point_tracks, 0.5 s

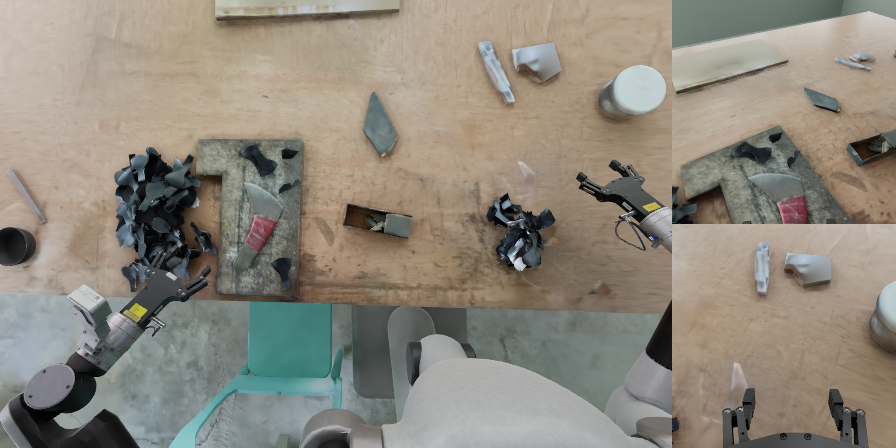R 583 -113 707, -26 -73 63, 94 -35 -2, 69. L -286 75 622, 47 -67 58, 86 51 -10, 69. Camera 855, -8 -4 -100
0: (647.4, 211.1, 0.631)
1: (580.7, 179.9, 0.707)
2: (619.3, 165.7, 0.706)
10: (138.2, 314.0, 0.553)
11: (207.6, 274.6, 0.618)
12: (170.5, 250.8, 0.627)

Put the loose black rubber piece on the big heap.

0: (706.0, 252.2, 0.607)
1: (619.0, 234.2, 0.697)
2: (650.2, 206.7, 0.695)
